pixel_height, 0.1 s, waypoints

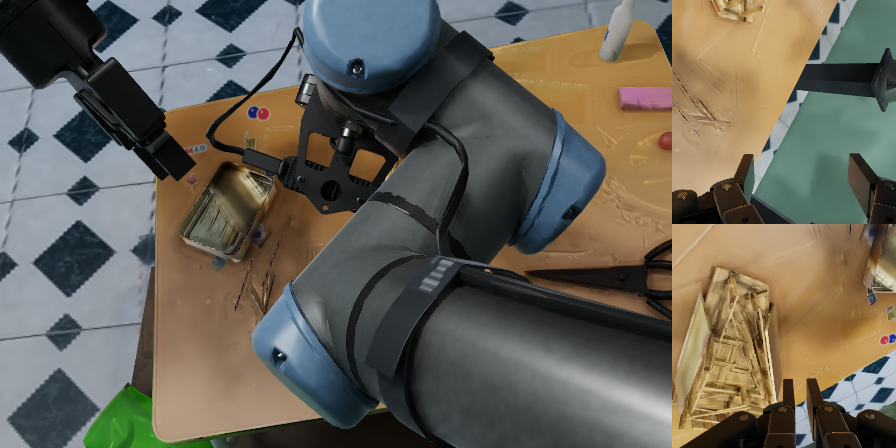R -59 584 424, -10 91 41, -91 -24 33, 10. L -219 507 348, 52 71 -48, 50 -71 -50, 65. Camera 727, -14 87 48, 99 16 0

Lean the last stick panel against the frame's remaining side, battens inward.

R384106202500500500499 L175168219499500499499
